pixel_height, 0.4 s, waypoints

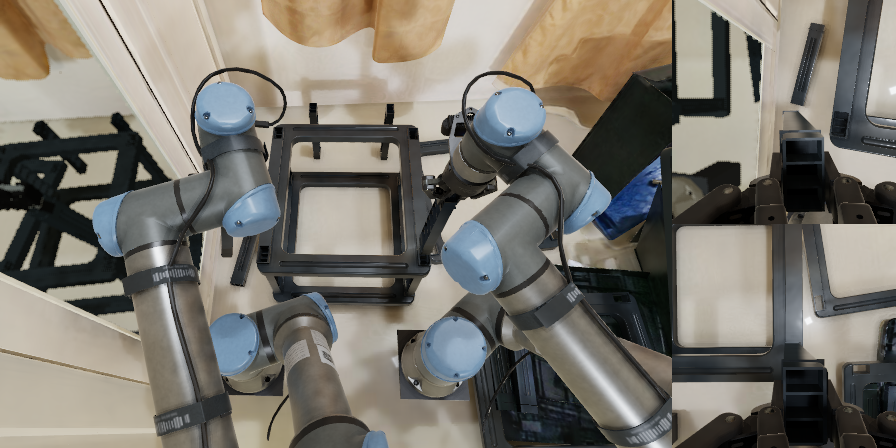R 212 664 408, 0 98 22, 100 0 -2, 27. L -233 663 410, -27 95 14, 96 25 12, 27. Camera 1245, -2 88 47, 100 2 0

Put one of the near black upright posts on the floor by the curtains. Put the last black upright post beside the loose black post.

R420134651500500500474 L227199582500500500474
